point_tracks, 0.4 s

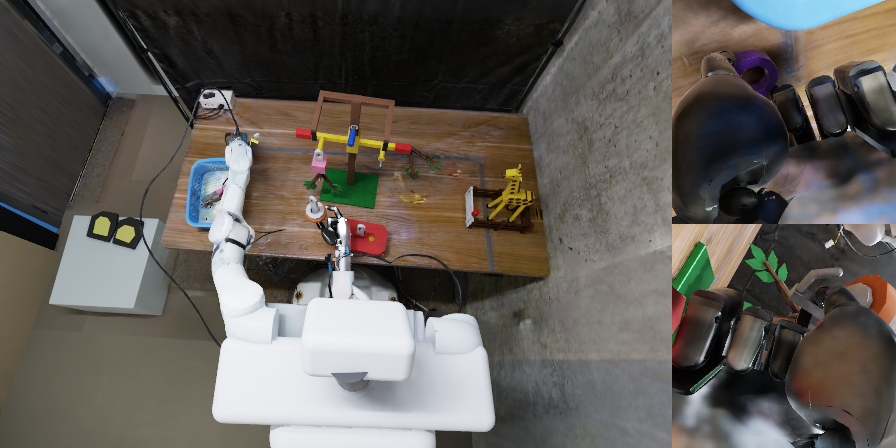R -59 -42 1202, -78 -61 14, -63 72 -29, 11, tips -23 -151 235, -24 -169 236, -7 -144 142, 13 -145 137, 32 -150 128. L -376 -294 1444, -10 39 92, -50 -81 29, 48, tips -38 140 234, -38 201 235, -12 152 144, 5 158 133, 24 163 123. Camera 1254, 0 -36 -93
0: (346.0, 233.2, 1.185)
1: (322.0, 208.9, 1.207)
2: (316.4, 215.1, 1.198)
3: (-0.023, -0.151, 0.235)
4: (-0.024, -0.169, 0.236)
5: (-0.007, -0.144, 0.142)
6: (0.013, -0.145, 0.137)
7: (0.032, -0.150, 0.128)
10: (242.1, 136.2, 1.335)
11: (242.9, 147.9, 1.454)
12: (249.9, 160.1, 1.435)
13: (-0.038, 0.140, 0.234)
14: (-0.038, 0.201, 0.235)
15: (-0.012, 0.152, 0.144)
16: (0.005, 0.158, 0.133)
17: (0.024, 0.163, 0.123)

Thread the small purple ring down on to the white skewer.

0: (346.0, 233.2, 1.185)
1: (321.1, 210.0, 1.205)
2: (317.4, 214.0, 1.199)
3: (-0.024, -0.151, 0.235)
10: (239.1, 129.4, 1.295)
11: (242.8, 146.2, 1.409)
12: (244.9, 149.9, 1.403)
